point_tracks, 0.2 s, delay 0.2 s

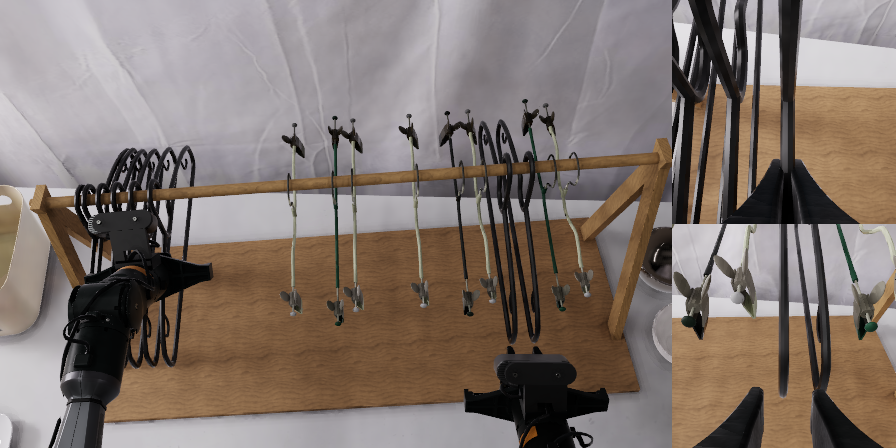R 239 171 848, 6 -51 86, 100 -3 -8, 25. L -242 57 939, 3 -15 99, 100 -9 -4, 3. Camera 1075, -8 -56 -83
0: (543.7, 432.7, 0.745)
1: (505.9, 359.1, 0.850)
2: (542.1, 358.7, 0.846)
10: (136.8, 285.4, 0.821)
11: (172.4, 263.8, 0.939)
12: (156.0, 265.2, 0.940)

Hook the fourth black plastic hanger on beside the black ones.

0: (531.9, 397.6, 0.791)
1: (497.3, 332.0, 0.896)
2: (531.8, 331.5, 0.892)
10: (136.4, 287.2, 0.825)
11: (175.6, 264.4, 0.943)
12: (150.5, 266.4, 0.944)
